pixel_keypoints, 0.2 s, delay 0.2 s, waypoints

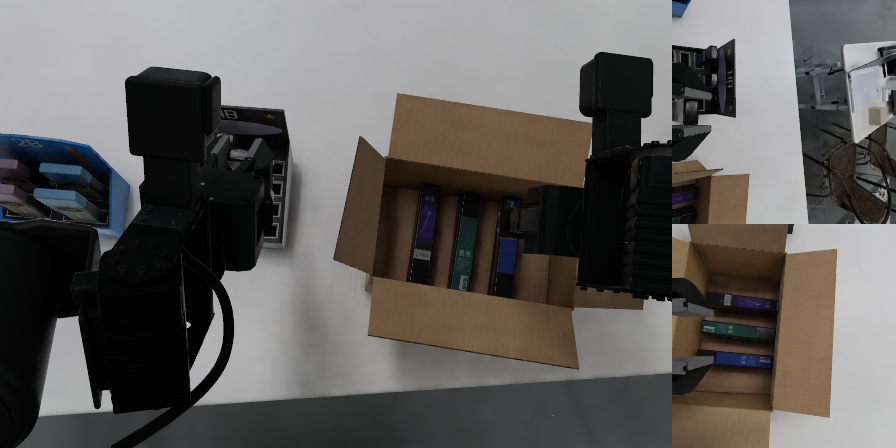R 186 3 630, -12 2 99, 99 9 12, 35. L -81 -55 550, 12 -51 85, 99 12 -7, 22. Camera 803, 0 -24 -97

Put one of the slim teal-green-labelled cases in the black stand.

R742491553675495550725508538 L387518616429415599397412594
